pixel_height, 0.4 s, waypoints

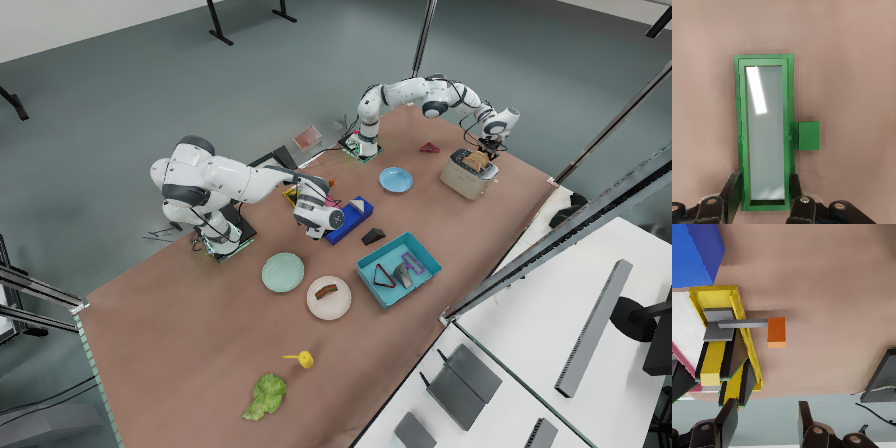R -149 1023 731, -45 70 56, -80 -3 -60, 46. L 953 1188 1288, 0 100 1, -56 -1 83, 36. Camera 1204, 0 83 55, 100 0 0

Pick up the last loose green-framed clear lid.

R315212219523567525501 L492144145499492501464
